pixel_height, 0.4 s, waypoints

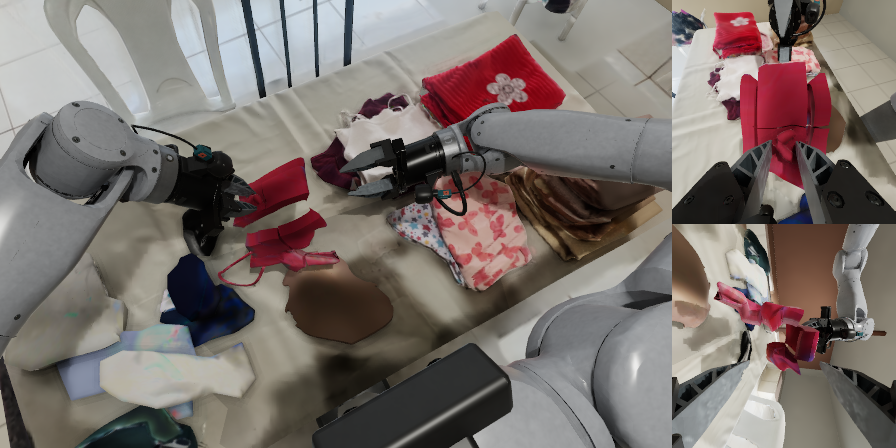R 25 565 317, -96 17 -21, -17 -98 -3, 82. L -138 562 274, 60 79 16, 27 -1 -96, 25. Camera 824, 0 92 39, 100 0 0

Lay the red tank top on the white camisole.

R307191260503500489500 L252203262500500500475
